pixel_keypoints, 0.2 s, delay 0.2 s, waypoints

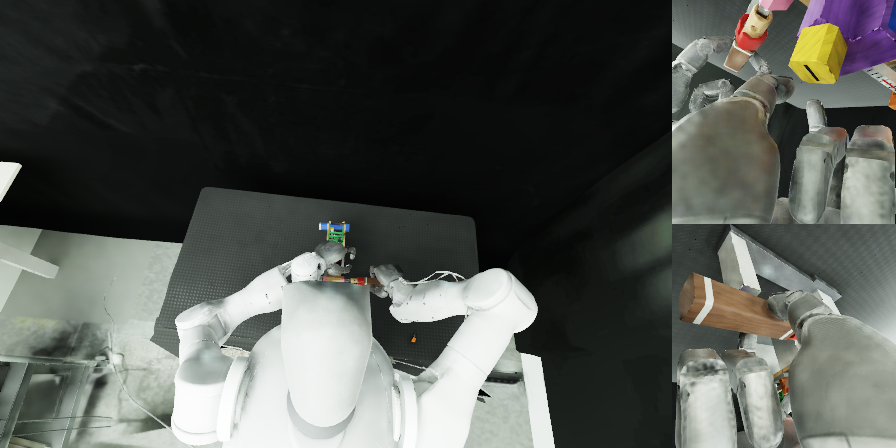R 133 209 1176, -26 37 89, -13 90 -42, 21, tips -41 -82 194, -38 -110 194, -21 -77 97, -3 -80 91, 17 -87 79. L 52 135 1157, 49 39 78, 21 -92 32, 19, tips -42 86 192, -41 113 193, -20 80 100, 0 82 92, 19 85 84. Camera 1242, 2 -43 -90

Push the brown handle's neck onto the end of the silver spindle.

R548574500534582496534590504t500500500i500500500m500500500 L498540500516551499514562502r500500500l500500500
